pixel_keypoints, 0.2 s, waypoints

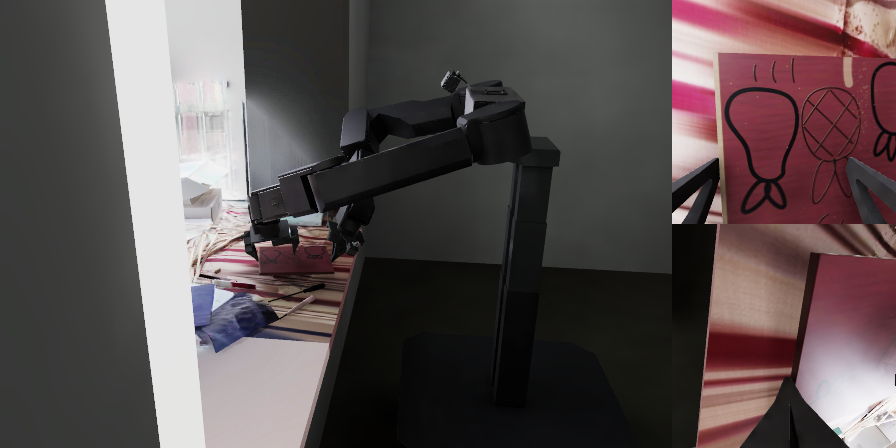R -9 93 1664, -41 82 40, -90 -30 -33, 0. L -166 81 1645, 10 71 69, 98 -18 4, 98. Camera 686, 0 -94 -34

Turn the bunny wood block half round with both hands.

R506480523489536517484534514 L442495503466529511429547501
